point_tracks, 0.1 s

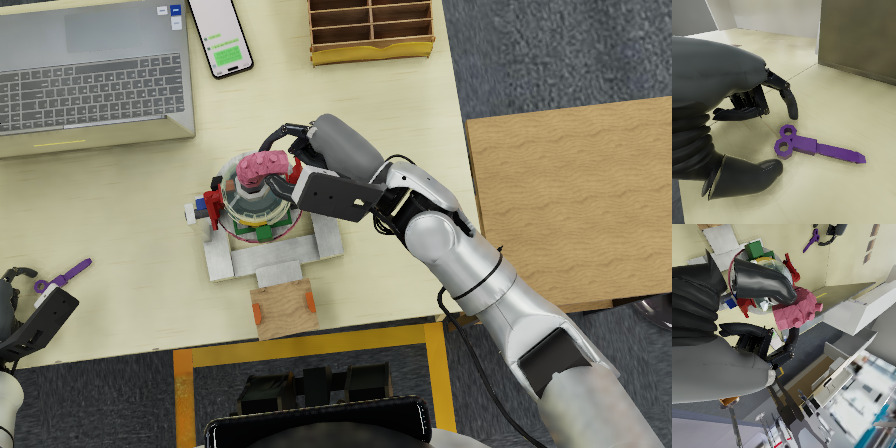R -79 -70 943, -96 15 25, -12 -98 15, 25, tips 67 96 114, 67 124 144, 46 91 76, 21 106 83, 1 113 79. L -459 106 1218, 34 -15 93, 55 83 -6, 51, tips 61 -95 112, 59 -149 127, 32 -104 59, 13 -114 66, -8 -116 61. Camera 1233, 0 -20 -98
0: (366.7, 147.5, 0.912)
1: (272.1, 183.8, 0.939)
2: (268.2, 147.2, 0.946)
3: (0.067, 0.096, 0.114)
4: (0.067, 0.124, 0.144)
5: (0.046, 0.091, 0.076)
6: (0.021, 0.106, 0.083)
7: (0.001, 0.113, 0.079)
10: (-18.2, 312.1, 1.107)
11: (52.5, 311.5, 1.216)
12: (28.6, 273.1, 1.221)
13: (0.061, -0.095, 0.112)
14: (0.059, -0.149, 0.127)
15: (0.032, -0.104, 0.059)
16: (0.013, -0.114, 0.066)
17: (-0.008, -0.116, 0.061)

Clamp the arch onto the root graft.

0: (366.6, 147.3, 0.913)
1: (270.9, 173.3, 0.941)
2: (269.2, 157.2, 0.944)
3: (0.067, 0.096, 0.115)
4: (0.067, 0.123, 0.143)
10: (-17.1, 312.3, 1.107)
11: (53.4, 311.1, 1.216)
12: (29.8, 273.3, 1.221)
